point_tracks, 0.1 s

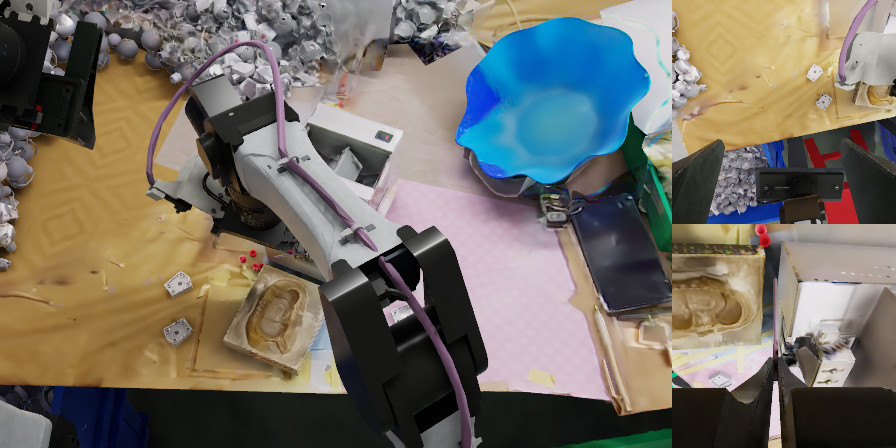R -52 27 821, -2 39 92, 31 -87 38, 3. L -277 -95 636, 12 7 99, 97 21 -13, 87. Camera 802, 0 -54 -84
0: (289.4, 205.6, 0.710)
1: (290.4, 254.6, 0.816)
2: (296.7, 237.7, 0.825)
10: (-41.4, 90.7, 0.517)
11: (96.4, 134.8, 0.628)
12: (-6.3, 113.8, 0.643)

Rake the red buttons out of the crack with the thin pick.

0: (327.0, 215.7, 0.693)
1: (320.5, 261.5, 0.800)
2: (324.8, 246.3, 0.808)
10: (-41.4, 90.6, 0.517)
11: (96.5, 134.6, 0.628)
12: (-6.1, 113.7, 0.643)
